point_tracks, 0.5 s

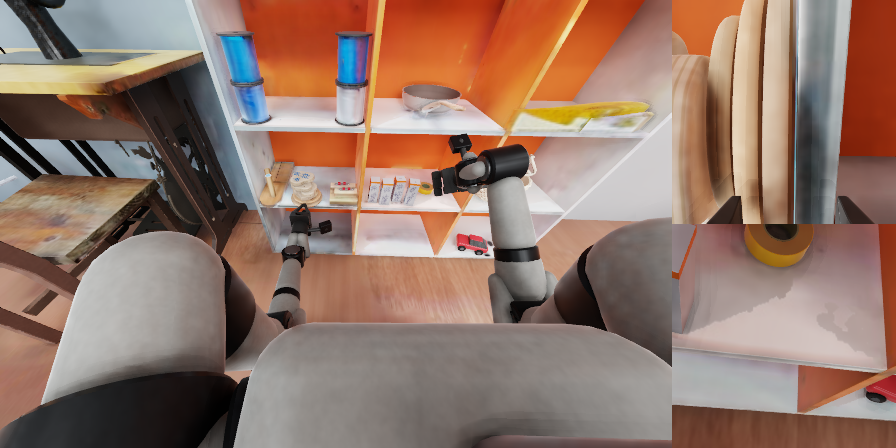R 339 -122 625, 14 -6 99, 98 -16 -15, 89. L -121 -57 803, 4 -73 68, 0 68 73, 30. Base. Camera 241, 1 -70 -72
0: (470.6, 175.9, 0.507)
1: (431.6, 186.2, 0.633)
2: (470.5, 179.2, 0.617)
10: (299.3, 233.0, 0.721)
11: (304.9, 213.6, 0.821)
12: (303.5, 204.0, 0.784)
base: (0.000, 0.000, 0.000)

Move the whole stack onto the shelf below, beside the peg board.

0: (470.5, 175.9, 0.507)
1: (431.6, 186.2, 0.633)
2: (470.5, 179.3, 0.617)
10: (296.0, 238.5, 0.695)
11: (301.9, 218.5, 0.798)
12: (300.2, 206.9, 0.754)
